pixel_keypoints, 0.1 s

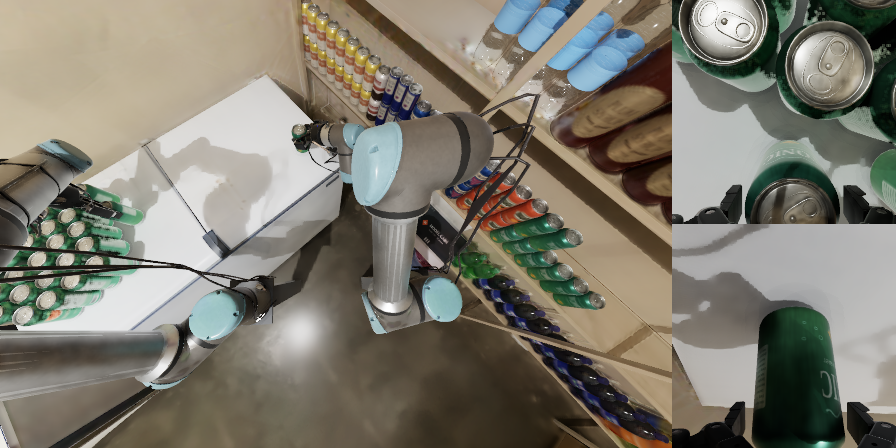R -153 -378 789, -71 -33 62, -56 79 -23, 82. L -813 -48 679, -2 26 97, -90 -43 10, 79. Camera 757, 2 -26 -97

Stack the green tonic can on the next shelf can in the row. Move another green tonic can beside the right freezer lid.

R482367500470355498457377502 L232461500267473499287488501
